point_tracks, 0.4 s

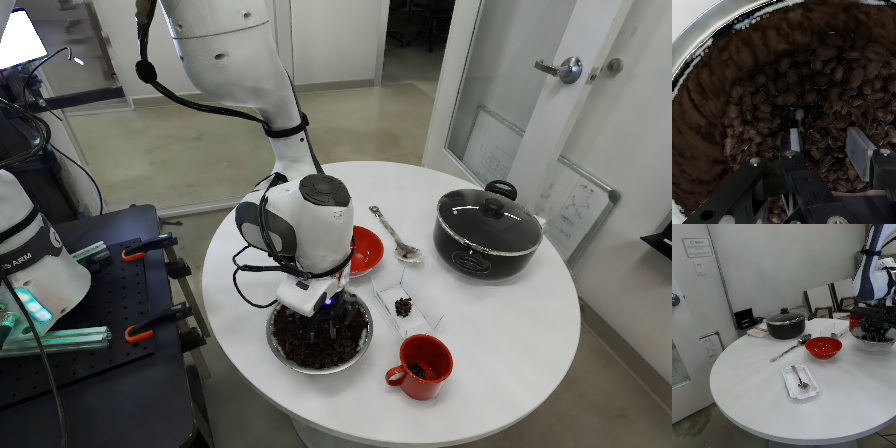R -27 215 711, -4 77 64, 97 -13 21, 38. Camera 658, 3 -77 -64
0: (323.1, 294.6, 0.635)
1: (307.6, 337.0, 0.705)
2: (336.7, 331.3, 0.718)

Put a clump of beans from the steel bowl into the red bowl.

0: (323.9, 296.7, 0.637)
1: (309.0, 338.9, 0.708)
2: (337.8, 333.1, 0.720)
